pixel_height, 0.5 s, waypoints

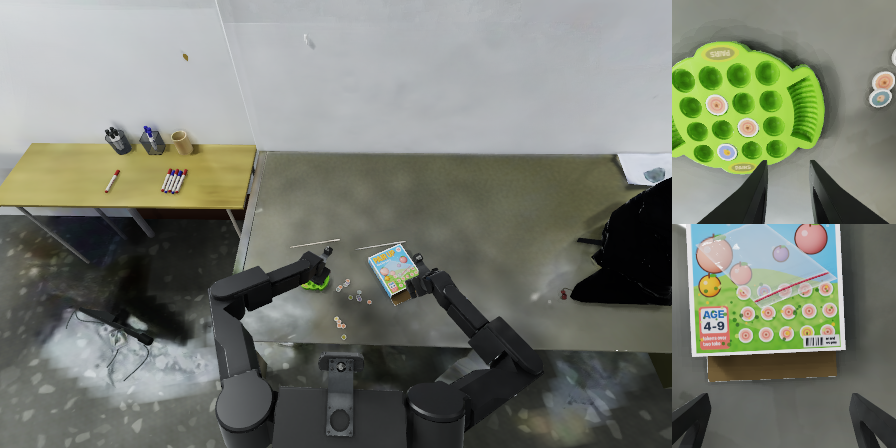R 277 1218 556, -18 90 39, 92 1 40, 85. L -99 1260 597, 3 99 9, 84 2 -54, 25. Camera 1330, -2 83 56, 100 2 0

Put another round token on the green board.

R418283112500500500501 L349291064515510487501
